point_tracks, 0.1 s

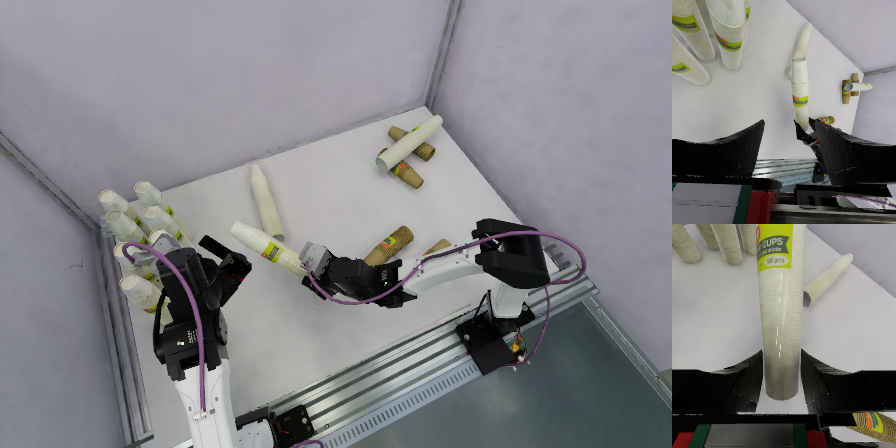R -61 120 971, -77 -20 60, 45 -84 29, 46. L -216 94 775, -18 -36 91, 65 -74 -17, 80. Camera 1002, 0 -51 -86
0: (350.1, 287.1, 0.899)
1: (305.1, 284.5, 0.961)
2: (317.7, 260.8, 0.981)
10: (221.4, 305.1, 0.666)
11: (242.0, 253.1, 0.767)
12: (211.6, 289.7, 0.784)

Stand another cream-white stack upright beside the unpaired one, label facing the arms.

0: (349.5, 292.3, 0.868)
1: (301.5, 284.4, 0.921)
2: (310.7, 264.1, 0.931)
10: (249.5, 280.0, 0.684)
11: (258.1, 242.4, 0.799)
12: (235.7, 286.1, 0.799)
